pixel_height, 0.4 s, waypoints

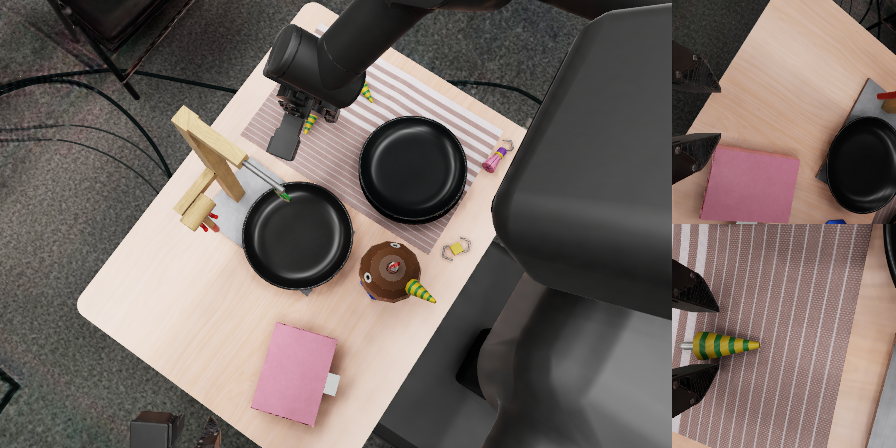R -44 1036 453, 8 98 20, -92 0 38, 49. L -208 855 -123, 3 91 42, 100 0 -7, 39. Camera 1058, 0 98 21, 100 0 0

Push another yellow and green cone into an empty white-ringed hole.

R312113022499499500501 L194425204500500500501
